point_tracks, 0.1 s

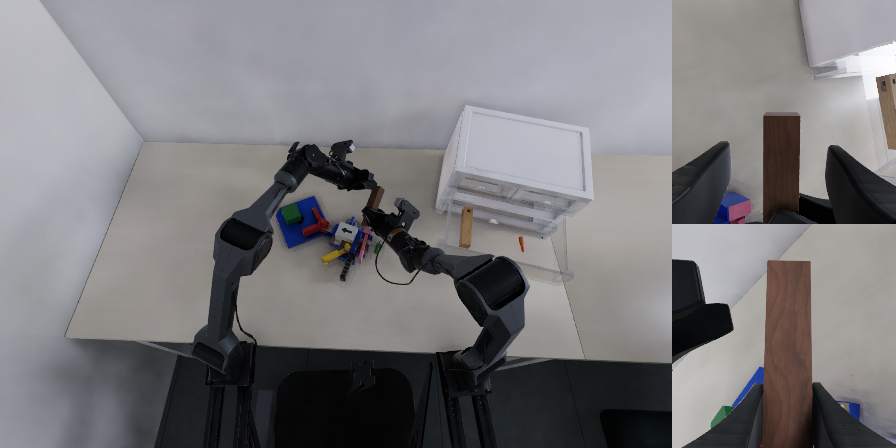R 101 -33 990, -39 -50 77, 64 46 62, 24. L 82 -109 977, 71 21 67, 67 6 -74, 52. Camera 992, -1 -46 -89
0: (393.1, 234.2, 0.897)
1: (366.8, 208.6, 0.976)
2: (375.6, 215.9, 1.003)
10: (334.8, 171.9, 0.896)
11: (375.0, 185.1, 0.950)
12: (356.1, 185.6, 1.003)

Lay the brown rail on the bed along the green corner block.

0: (393.1, 234.2, 0.897)
1: (367.9, 209.5, 0.980)
2: (374.5, 214.9, 1.000)
10: (338.7, 174.7, 0.906)
11: (378.4, 186.9, 0.959)
12: (359.5, 187.6, 1.012)
